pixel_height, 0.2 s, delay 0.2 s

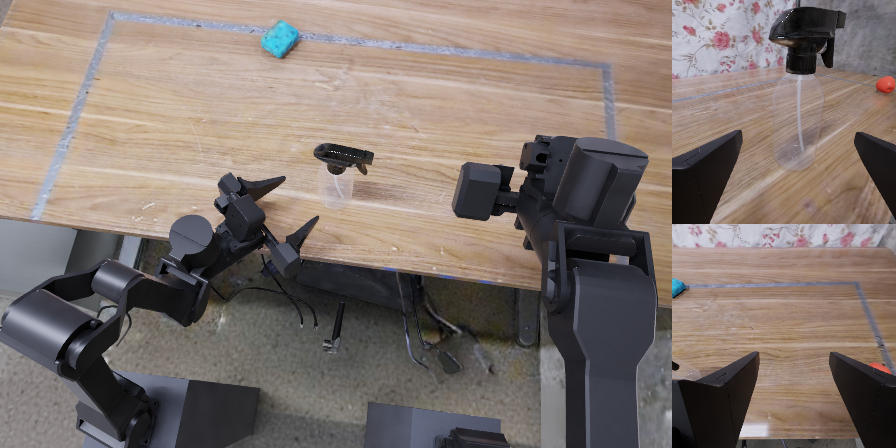R 245 540 259, 11 64 76, 99 0 -14, 54. L -52 724 298, 77 11 62, 63 -1 -78, 86. Camera 812, 2 94 34, 100 -2 0

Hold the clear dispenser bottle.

R525175272500500500501 L322191062505505497496
